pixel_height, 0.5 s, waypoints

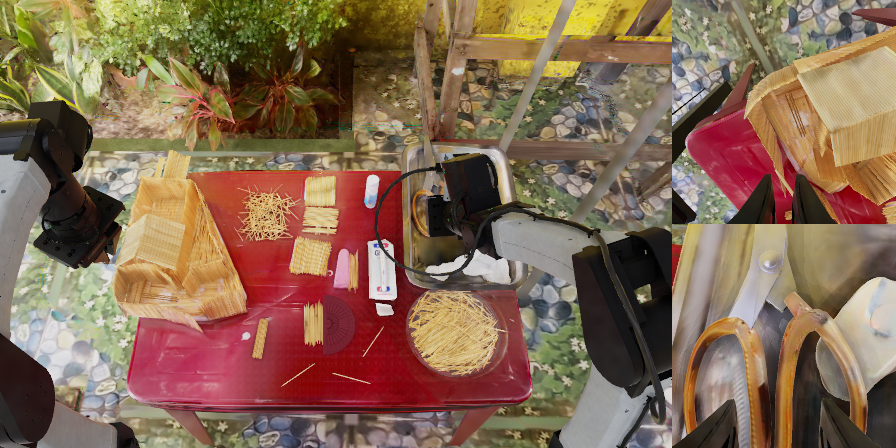R 195 815 489, -7 79 61, 99 1 10, 42. L -330 675 332, -3 100 0, 44 1 90, 12. Camera 856, 0 87 49, 100 0 0

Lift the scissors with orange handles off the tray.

R441215024499499499501 L103254182500500500499
